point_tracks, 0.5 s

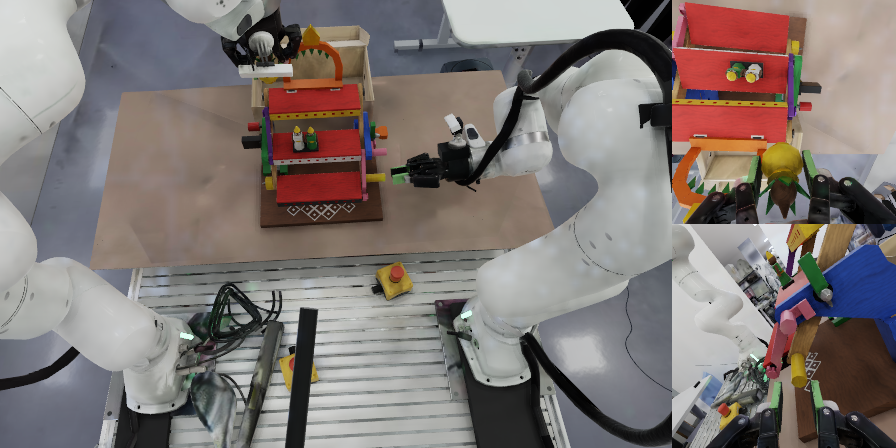R 146 -117 961, -98 16 9, -2 -57 82, 32. L -133 -300 778, -4 28 96, -97 20 -10, 43. Camera 939, -1 -43 -90
0: (447.3, 166.9, 0.950)
1: (398.5, 180.6, 0.940)
2: (395.4, 170.5, 0.983)
10: (258.6, 22.8, 0.663)
11: (251.5, 72.3, 0.775)
12: (283.8, 67.0, 0.781)

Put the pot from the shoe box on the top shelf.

0: (447.3, 166.8, 0.951)
1: (398.5, 180.5, 0.940)
2: (395.5, 170.5, 0.982)
10: (287.1, 38.5, 0.689)
11: (287.1, 81.9, 0.804)
12: (298.7, 80.9, 0.806)
